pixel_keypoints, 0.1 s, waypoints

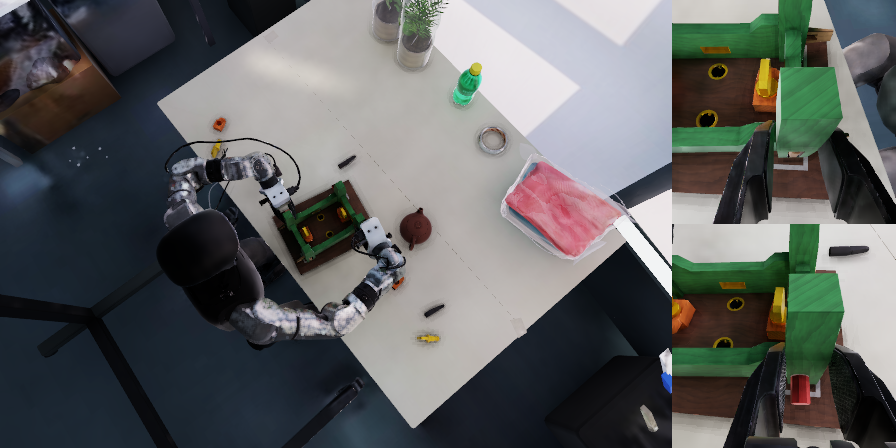R 67 3 1232, -42 -60 68, 87 -48 11, 26. L -128 -15 1234, 41 81 42, -86 50 -13, 26. Camera 1257, -1 -26 -97

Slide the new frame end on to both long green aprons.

R547546500522505501528501499 L432433502451493503456487500
